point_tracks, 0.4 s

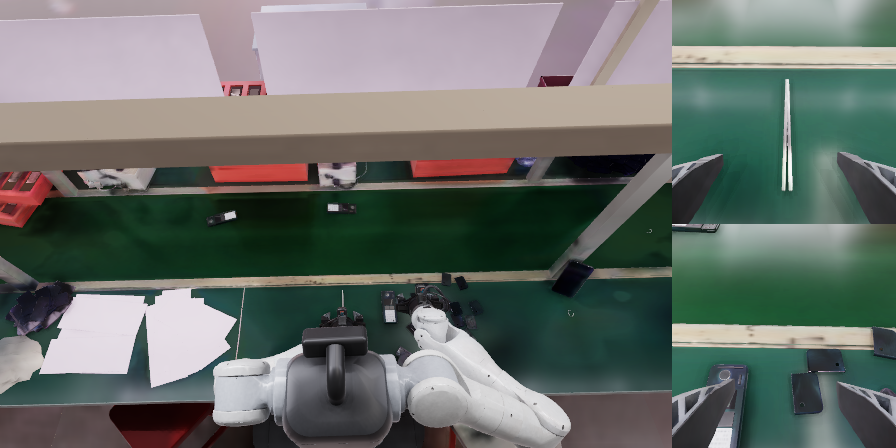R 256 243 1326, -1 -19 98, 100 -4 0, 71. L 20 315 1384, 0 -22 98, 100 -3 -1, 80. Camera 1354, -2 -55 -84
0: (421.6, 312.5, 1.209)
1: (399.8, 298.2, 1.326)
2: (427.4, 297.1, 1.327)
10: (342.1, 332.3, 1.267)
11: (356.2, 315.0, 1.384)
12: (327.3, 315.8, 1.385)

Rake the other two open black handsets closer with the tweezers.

0: (421.7, 312.5, 1.209)
1: (399.8, 298.2, 1.326)
2: (427.4, 297.1, 1.327)
10: (342.8, 333.0, 1.270)
11: (348.9, 316.0, 1.387)
12: (335.4, 316.4, 1.387)
